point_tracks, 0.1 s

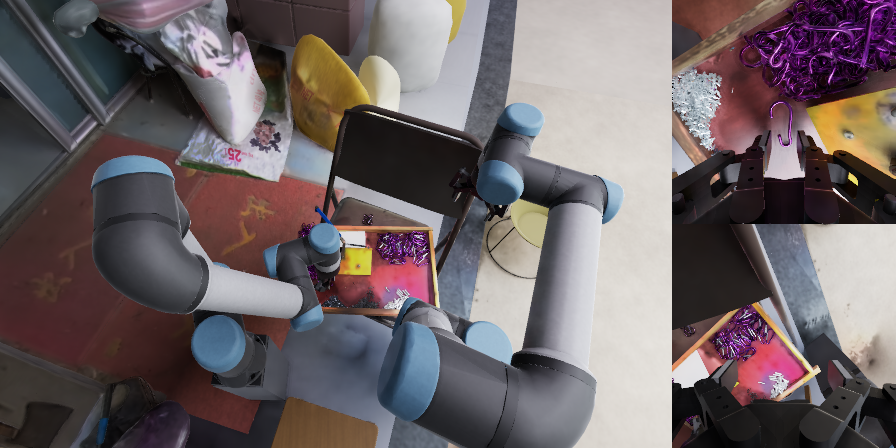R 346 -41 893, 0 53 85, 74 57 -36, 85. L -22 181 1102, 2 52 86, 50 -75 44, 25. Camera 1062, -2 -52 -86
0: (488.8, 177.5, 0.791)
1: (453.8, 196.7, 0.912)
2: (490.0, 219.4, 0.874)
10: (327.4, 265.5, 1.000)
11: (332.6, 275.5, 1.112)
12: (325.2, 287.2, 1.092)

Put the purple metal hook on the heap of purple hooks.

10: (326.5, 266.1, 1.004)
11: (331.6, 276.0, 1.117)
12: (324.3, 287.8, 1.097)
